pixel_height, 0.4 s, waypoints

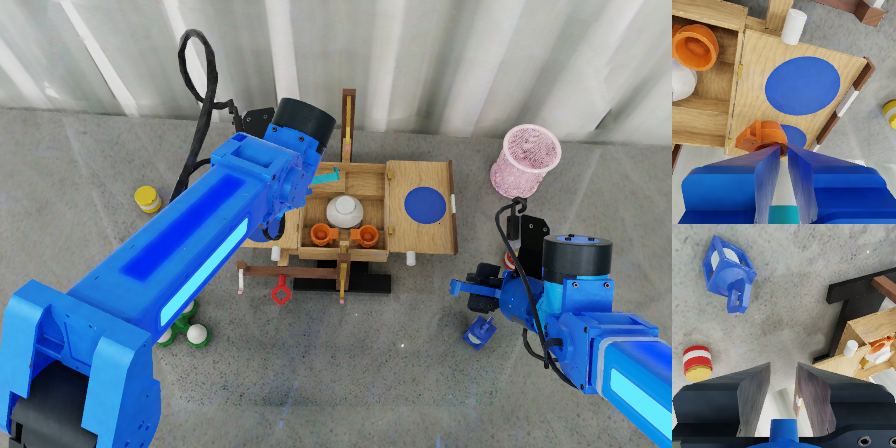R 199 691 240, -29 79 53, -93 -37 4, 24. L -88 660 360, -18 88 45, -97 -7 -25, 6. Camera 802, 1 91 42, 100 -1 0

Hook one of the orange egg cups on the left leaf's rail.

R479282110500500500501 L213169139501455500494
